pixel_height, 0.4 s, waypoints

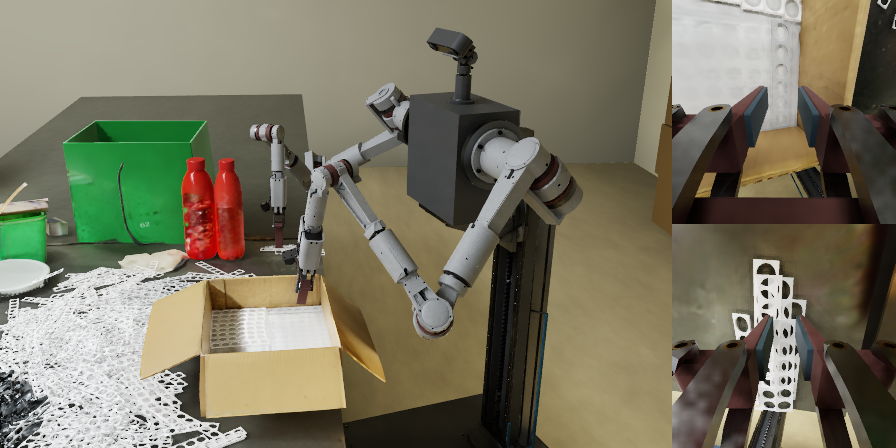R -166 819 2089, 0 98 -19, -1 19 98, 20. L -78 734 1558, -15 94 31, -12 -33 94, 28. Camera 839, 0 34 94, 100 0 0

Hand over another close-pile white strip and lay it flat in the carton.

R279242020500500500496 L297285128501500500501
